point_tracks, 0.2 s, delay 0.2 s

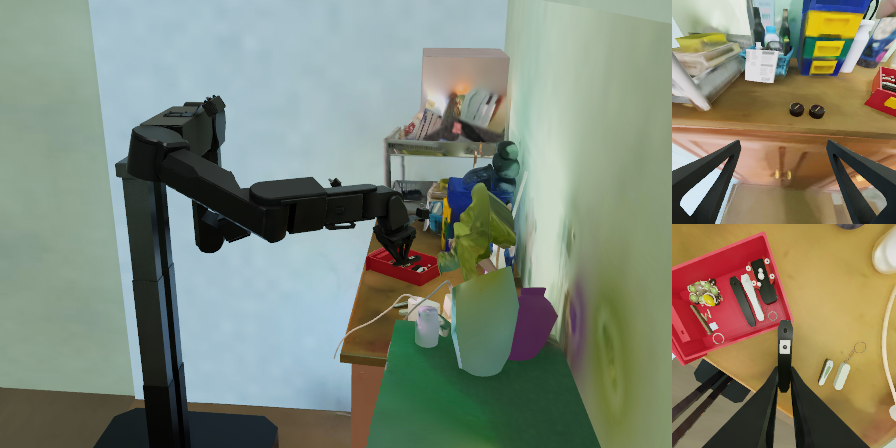R 163 88 1722, 24 86 45, 50 29 -81, 13. L 51 -13 2133, 93 36 4, -8 32 -94, 99. Camera 761, 0 -94 -34
0: (391.3, 217.7, 1.668)
1: (397.1, 256.8, 1.735)
2: (404.8, 261.2, 1.708)
10: (316.4, 206.1, 2.128)
11: (351.3, 226.1, 2.077)
12: (353.4, 214.0, 2.190)

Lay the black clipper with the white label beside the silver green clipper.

0: (385.2, 231.0, 1.629)
1: (393.8, 272.1, 1.688)
2: (397.4, 275.2, 1.670)
10: (316.4, 206.1, 2.128)
11: (351.3, 226.0, 2.077)
12: (353.4, 214.0, 2.190)
